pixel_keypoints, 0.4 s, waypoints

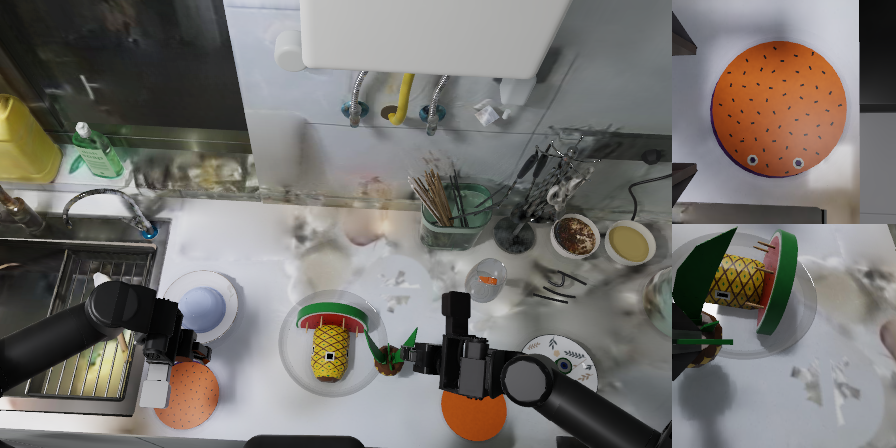R 145 261 1137, -44 9 89, 89 15 42, 3. L -317 278 1170, -3 45 89, -100 -6 0, 80. Camera 1252, 2 -45 -89

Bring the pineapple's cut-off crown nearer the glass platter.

R607771485565756485573756483 L336675500325696500375700500
